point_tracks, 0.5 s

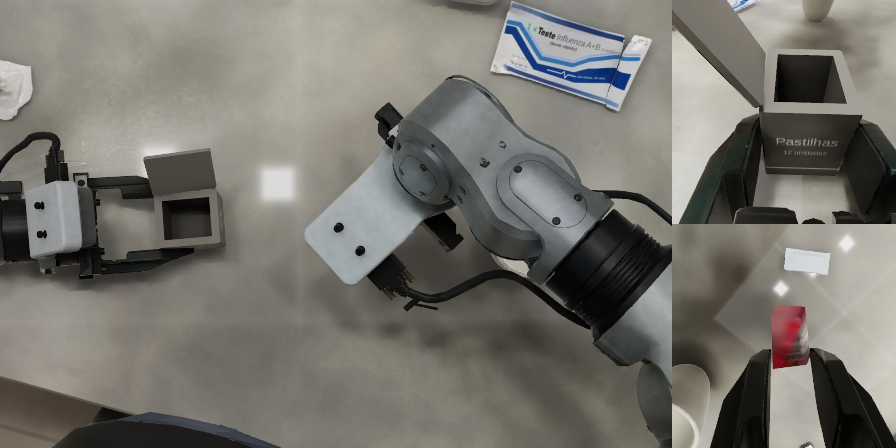R 48 -20 645, -13 18 98, -66 -75 5, 20. L -128 -1 680, 96 -5 27, 8 99 -9, 42. Camera 710, 5 -9 -99
0: (436.2, 158.4, 0.528)
1: (415.7, 218.1, 0.644)
2: (380.9, 178.8, 0.646)
10: (19.0, 231.1, 0.648)
11: (179.8, 261.1, 0.678)
12: (175.0, 185.0, 0.683)

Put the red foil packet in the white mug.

0: (633.8, 207.6, 0.503)
1: (547.0, 252.3, 0.618)
2: (538.5, 212.8, 0.621)
10: (19.0, 231.1, 0.648)
11: (179.3, 254.4, 0.678)
12: (175.4, 191.6, 0.683)
